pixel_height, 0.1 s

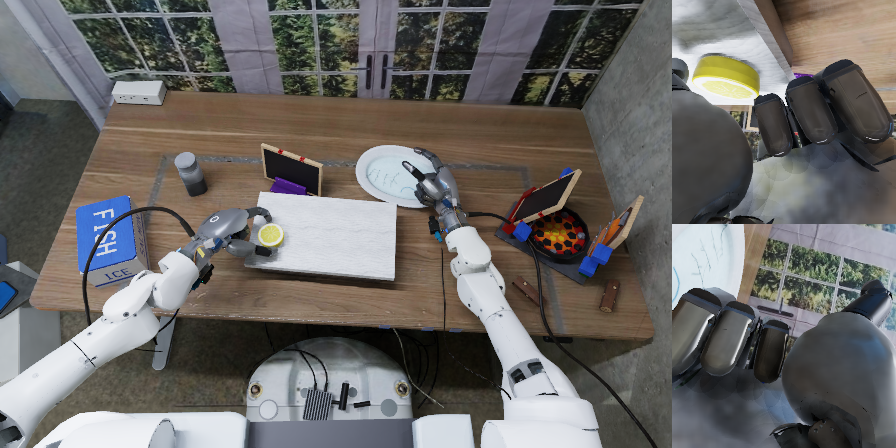R 188 850 668, -87 -9 48, -37 -53 -76, 95, tips -71 -105 234, -75 -221 233, -25 -143 134, -4 -144 128, 9 -151 122. L -149 881 475, 49 86 10, -25 3 97, 71, tips -93 118 225, -93 200 224, -40 140 131, -21 144 128, -4 149 121. Camera 986, 1 86 50, 100 -1 0

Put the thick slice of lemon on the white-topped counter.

L266237105500500500505t500499500i499501500
